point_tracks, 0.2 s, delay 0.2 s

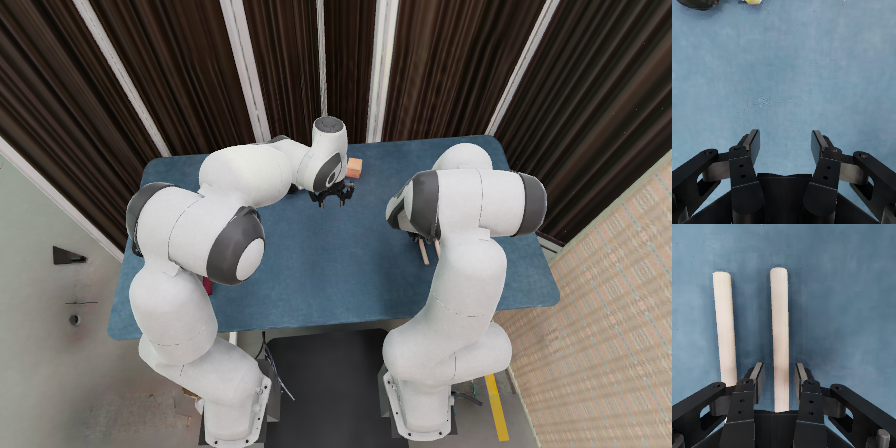R 289 43 1270, 1 52 86, -100 8 -3, 30. L -14 -65 1162, 1 52 86, 100 -9 4, 50. Camera 1135, -1 -52 -86
0: (428.6, 218.0, 1.168)
1: (428.9, 236.3, 1.271)
2: (414.2, 237.4, 1.269)
10: (330.9, 178.9, 1.059)
11: (342.9, 202.0, 1.164)
12: (320.3, 203.8, 1.161)

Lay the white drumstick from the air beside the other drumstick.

0: (433.0, 209.0, 1.117)
1: (432.8, 228.9, 1.221)
2: (417.6, 230.1, 1.219)
10: (330.9, 178.9, 1.059)
11: (342.9, 201.9, 1.164)
12: (320.3, 203.8, 1.161)
